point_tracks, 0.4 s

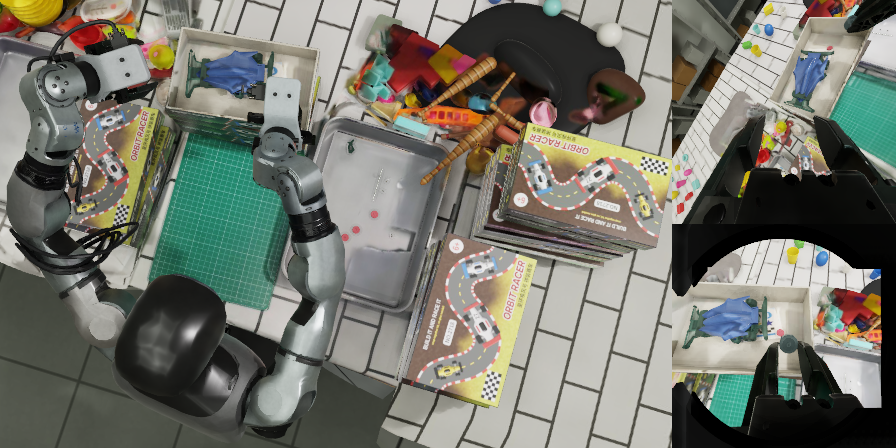R -78 -187 1098, 5 -62 78, 99 12 4, 20. L -282 -234 1021, 52 -36 78, 27 93 25, 54. Camera 1256, 0 -14 -99
0: (278.2, 146.3, 1.004)
1: (274.2, 104.2, 1.097)
2: (299.1, 107.4, 1.098)
10: (78.9, 81.0, 0.928)
11: (153.2, 89.9, 1.030)
12: (136.3, 40.0, 1.012)

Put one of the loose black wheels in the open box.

0: (275.9, 144.0, 1.015)
1: (274.3, 103.2, 1.109)
2: (292.2, 105.4, 1.110)
10: (78.9, 81.1, 0.928)
11: (153.2, 90.1, 1.030)
12: (136.3, 40.0, 1.012)
